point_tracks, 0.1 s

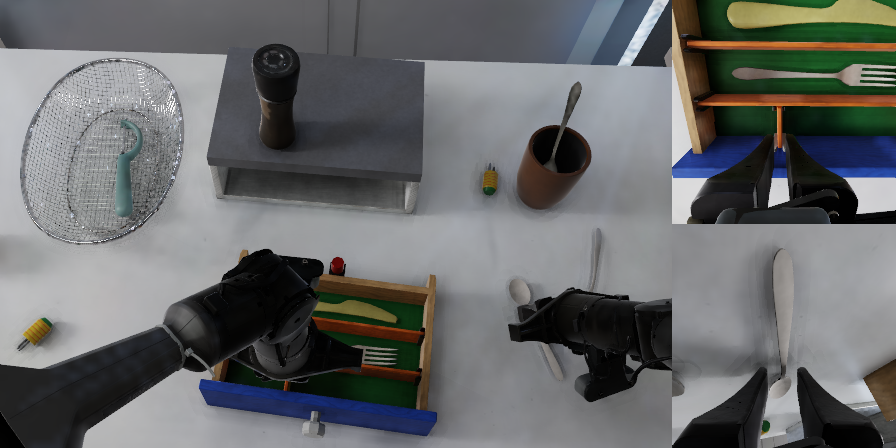R 259 116 907, -35 4 93, -92 17 -35, 25. L -56 164 795, -2 46 89, 99 13 -5, 11. Camera 861, 3 -48 -87
0: (600.7, 322.1, 0.795)
1: (549.3, 309.5, 0.915)
2: (521.2, 317.0, 0.899)
10: (281.6, 333.8, 0.689)
11: (300.5, 369.7, 0.794)
12: (273.9, 366.0, 0.796)

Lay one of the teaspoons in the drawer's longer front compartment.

0: (598.8, 325.7, 0.799)
1: (547.2, 313.7, 0.919)
2: (519.9, 320.8, 0.903)
10: (268.6, 322.4, 0.657)
11: (291.5, 357.9, 0.764)
12: (264.0, 354.8, 0.766)
